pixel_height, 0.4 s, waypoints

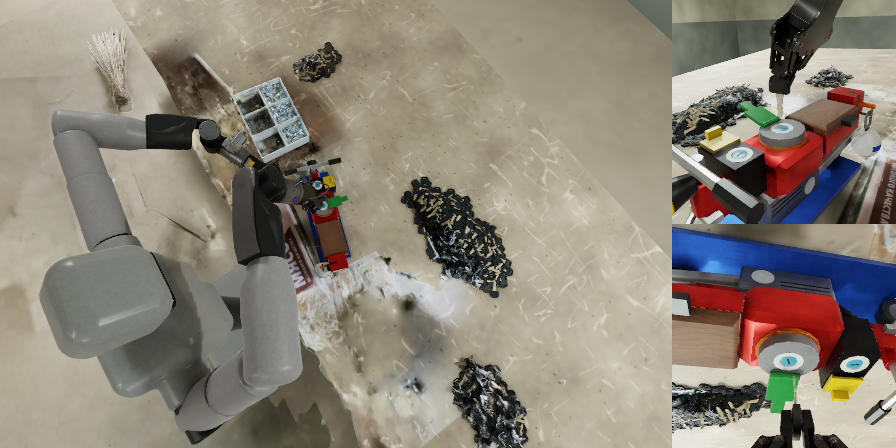R -36 857 289, 43 88 22, -41 -2 91, 7. L -149 956 360, 83 24 -51, -52 0 -85, 0. Camera 1046, 1 97 24, 100 -1 0

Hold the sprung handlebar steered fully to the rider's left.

R319192191500451499493 L285186090
